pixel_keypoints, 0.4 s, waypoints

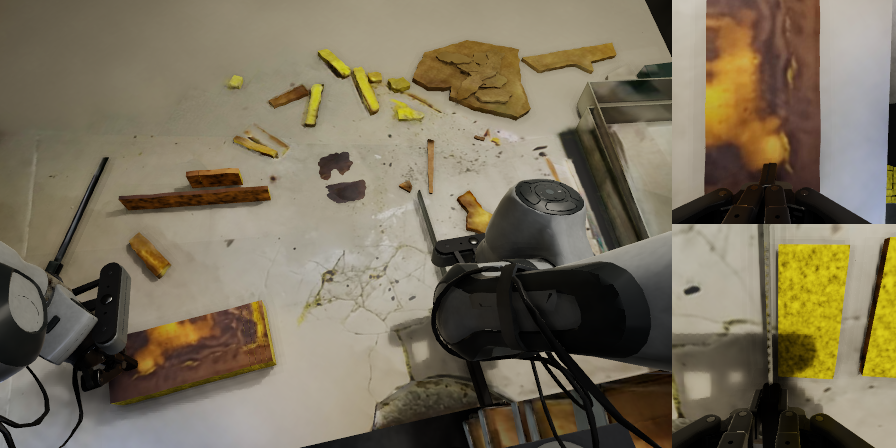R 219 191 736, -2 63 78, 98 -15 15, 17. L -328 220 687, 23 59 77, 24 74 -63, 0. Camera 772, 0 -43 -90

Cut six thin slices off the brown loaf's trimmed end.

R638615463613670470624667467 L247654524299704524300690519
